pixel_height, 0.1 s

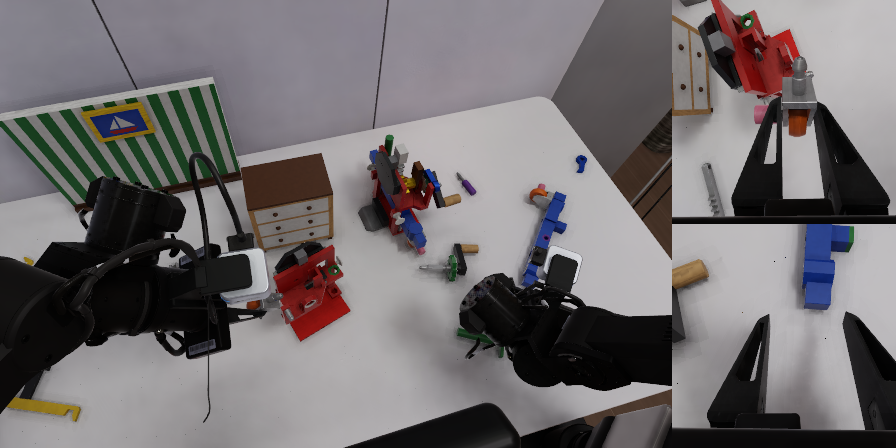R 290 616 263, 32 61 72, 91 1 -42, 44. L -91 471 184, 56 78 28, 20 20 -96, 18. Camera 663, 0 85 52, 100 0 0

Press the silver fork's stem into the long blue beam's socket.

R529289043498505500501 L257303192500500500482
